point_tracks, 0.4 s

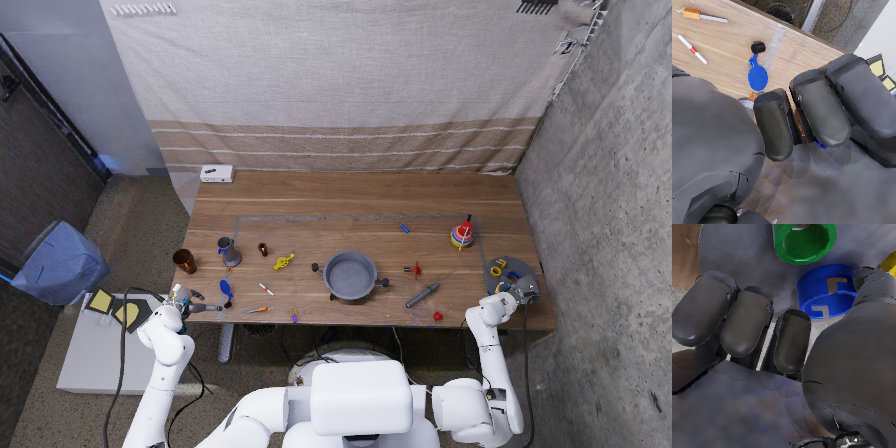R 660 210 1435, 4 5 100, -100 -4 4, 50, tips -54 -135 234, -54 -196 235, -22 -142 136, 2 -144 130, 17 -149 127. L -402 268 1221, 47 55 69, -76 -14 63, 91, tips -85 118 213, -88 225 213, -40 150 120, -16 154 117, 1 158 112. Camera 1402, -2 -54 -84
0: (527.5, 283.8, 1.315)
1: (522.4, 280.8, 1.433)
2: (503.2, 279.9, 1.436)
3: (-0.054, -0.135, 0.234)
4: (-0.054, -0.196, 0.235)
5: (-0.022, -0.142, 0.136)
6: (0.002, -0.144, 0.130)
7: (0.017, -0.149, 0.127)
10: (181.4, 291.9, 1.139)
11: (200.2, 303.5, 1.257)
12: (219.5, 313.3, 1.186)
13: (-0.085, 0.118, 0.213)
14: (-0.088, 0.225, 0.213)
15: (-0.040, 0.150, 0.120)
16: (-0.016, 0.154, 0.117)
17: (0.001, 0.158, 0.112)

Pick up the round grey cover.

0: (528.0, 283.1, 1.313)
1: (516.5, 279.6, 1.432)
2: (510.1, 279.3, 1.433)
10: (181.3, 291.9, 1.139)
11: (200.0, 303.4, 1.257)
12: (219.6, 313.4, 1.185)
13: (-0.085, 0.119, 0.213)
14: (-0.087, 0.224, 0.213)
